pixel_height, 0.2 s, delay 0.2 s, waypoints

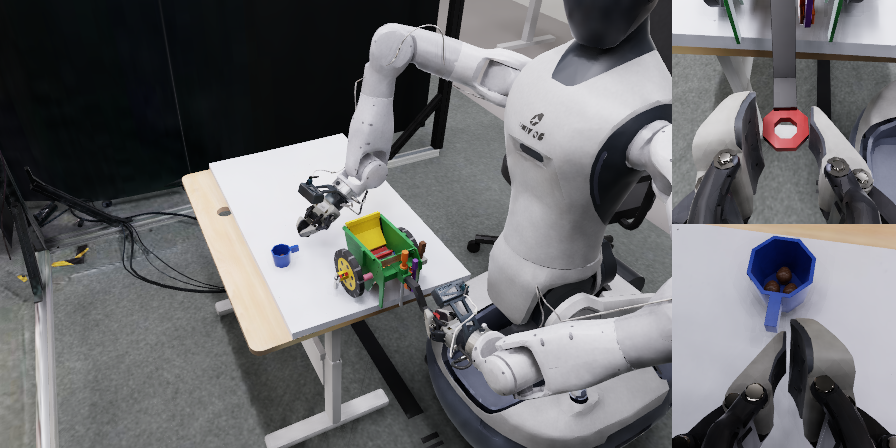R -90 906 1074, -70 53 -48, -56 0 83, 0. L 214 891 776, -45 36 82, 87 0 49, 28. Camera 971, 0 63 78, 100 0 0

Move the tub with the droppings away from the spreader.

R302238057500500500500 L433316080500500500472
